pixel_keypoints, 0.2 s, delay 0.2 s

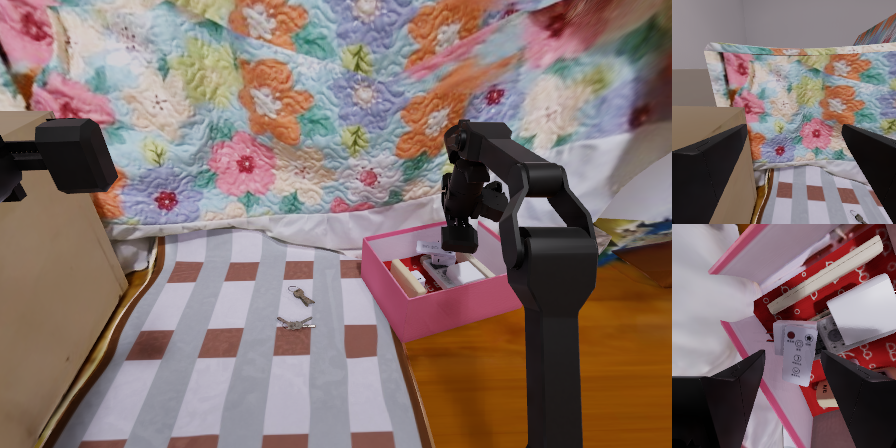R 242 19 769, 6 63 77, -18 77 -61, 51. L -303 -94 368, -12 -57 81, 99 -6 11, 86. Camera 569, 0 -84 -55

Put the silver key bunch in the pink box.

R626447492614487495614529489 L129448513260361512151366514
